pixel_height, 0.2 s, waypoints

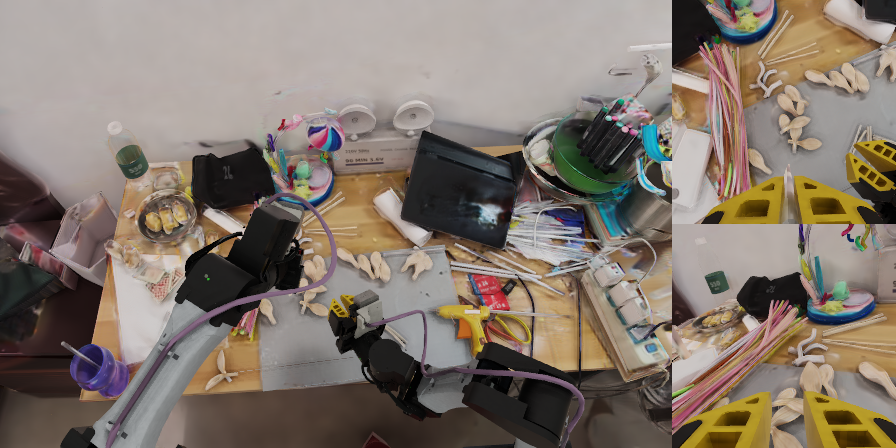R 8 927 354, -51 10 86, 85 20 48, 16. L -88 750 371, 16 79 59, 96 1 -27, 5. Camera 1061, 0 87 50, 100 0 0

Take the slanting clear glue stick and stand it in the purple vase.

R352297127480522510499 L259262320500482500495
